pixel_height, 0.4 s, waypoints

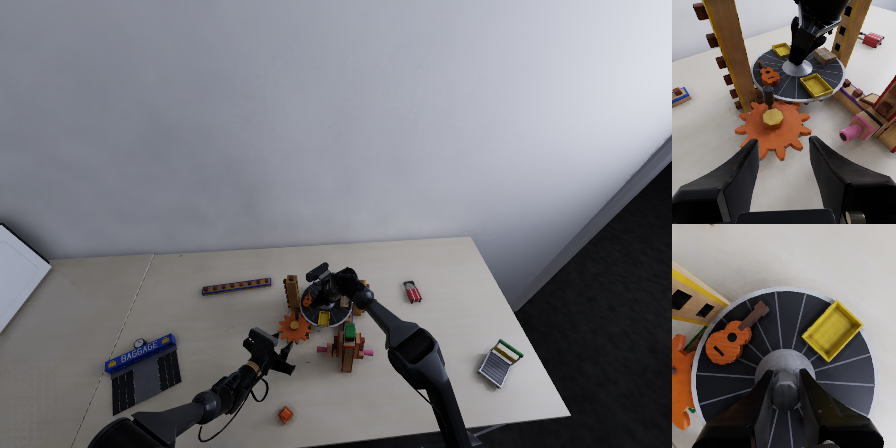R -13 880 495, -23 93 28, 77 0 64, 20. L -137 853 332, 42 51 76, 88 -2 -47, 44. Camera 971, 2 72 69, 100 -2 0

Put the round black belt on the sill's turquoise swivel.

R326297091500500500490 L283341118500500500501
